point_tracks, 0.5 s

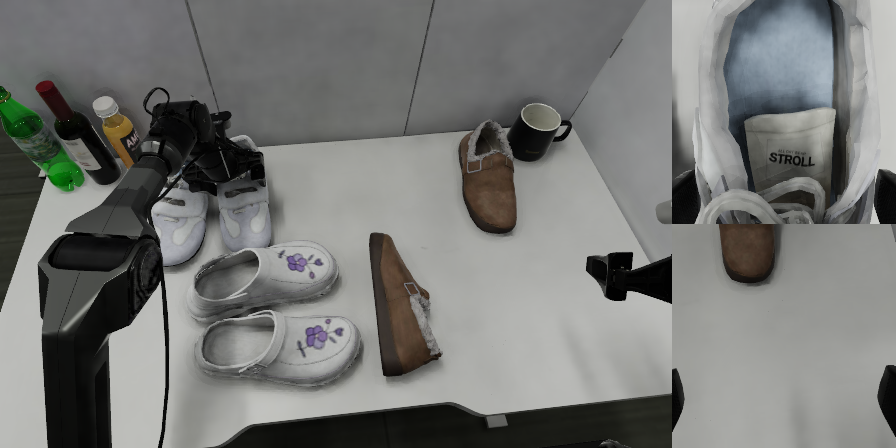R 379 50 524, -2 -11 99, 100 -1 2, 101. L -190 -77 802, 14 32 94, 98 -17 -9, 91. Camera 712, 0 -54 -84
0: (728.7, 289.8, 0.404)
1: (589.8, 264.4, 0.522)
2: (684.3, 263.4, 0.525)
10: (211.1, 154.2, 0.690)
11: (265.0, 179.0, 0.797)
12: (209.8, 189.3, 0.807)

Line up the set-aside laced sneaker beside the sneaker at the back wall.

0: (728.6, 289.6, 0.404)
1: (589.8, 264.3, 0.522)
2: (684.3, 263.4, 0.525)
10: (210.9, 156.4, 0.700)
11: (254.1, 181.9, 0.809)
12: (219.8, 188.7, 0.815)
